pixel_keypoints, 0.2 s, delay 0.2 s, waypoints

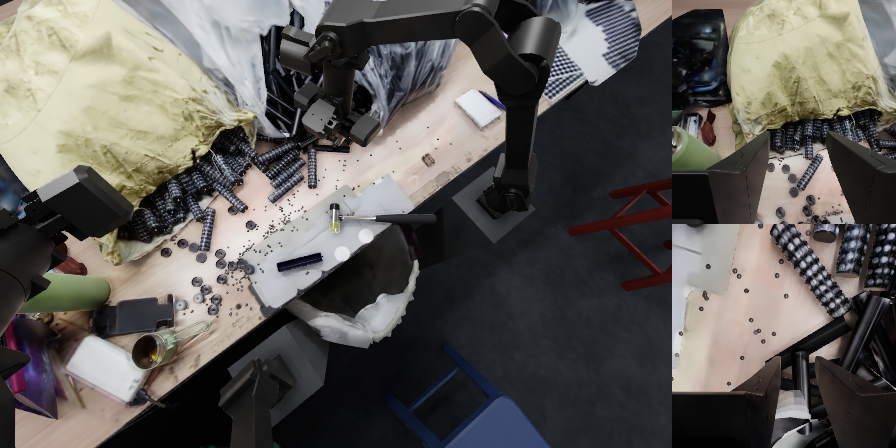R -2 -199 622, -5 41 91, -80 -56 21, 26. L -327 -11 308, -44 -44 78, 82 -56 14, 41. Camera 603, 0 -27 -96

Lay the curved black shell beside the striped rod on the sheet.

R502305508506377508492365506 L156578499243462500187510498
